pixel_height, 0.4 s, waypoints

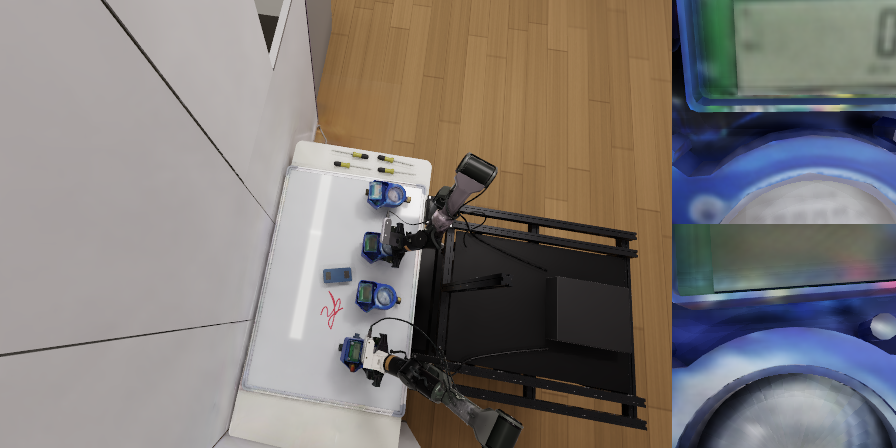R 185 1197 209, -46 88 4, 17 4 99, 85. L 106 1198 -169, -48 87 11, 19 -2 98, 82. Camera 1288, 0 97 24, 100 0 0

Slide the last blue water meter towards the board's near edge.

R385245093503501499515 L368356088497500497519
